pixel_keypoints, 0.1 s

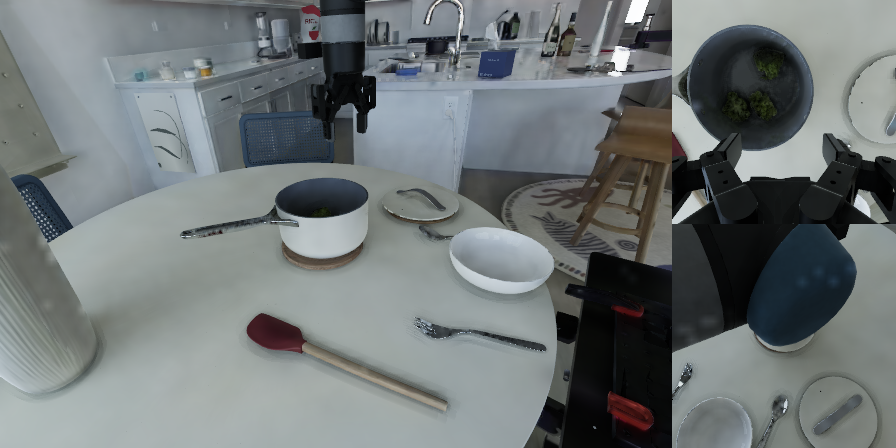R 20 -181 651, 5 86 51, 78 -35 52, 72. Camera 425, -4 -86 -50

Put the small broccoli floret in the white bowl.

R503282522486386527523370526
